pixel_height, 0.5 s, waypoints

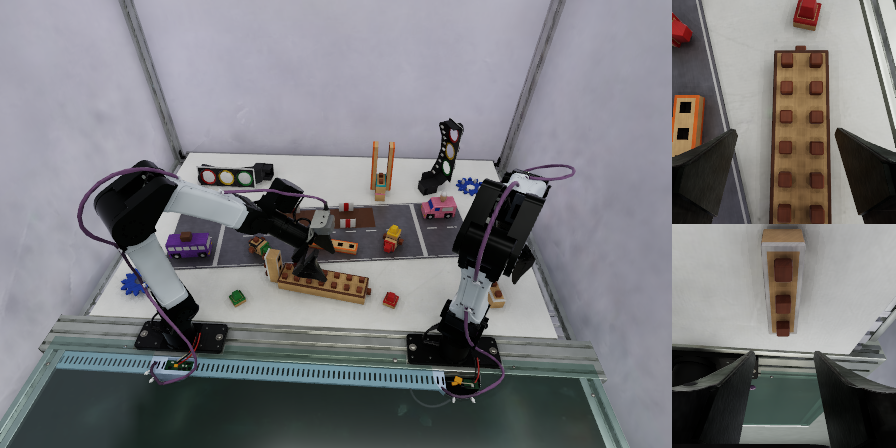R 383 736 588, 2 100 1, 100 -2 8, 53. L -27 737 640, 84 51 -16, -21 4 -98, 88. Camera 819, -1 69 73, 100 1 0

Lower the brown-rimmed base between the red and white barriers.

R501281077498501503499 L326268075497504501500
